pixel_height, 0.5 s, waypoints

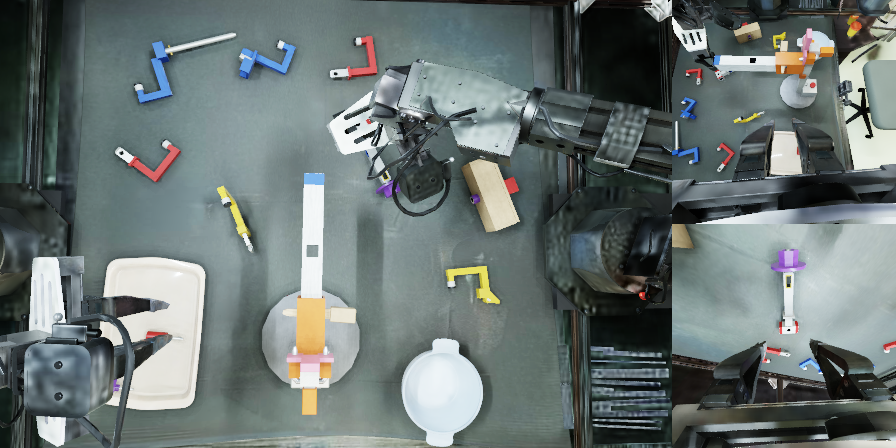R 83 615 189, -7 99 15, -91 0 -42, 65. L -159 462 -71, 65 76 5, 4 3 -100, 25. Camera 699, 5 100 7, 100 -5 0

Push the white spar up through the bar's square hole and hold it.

R364119070499497499501 L159322237500500500501
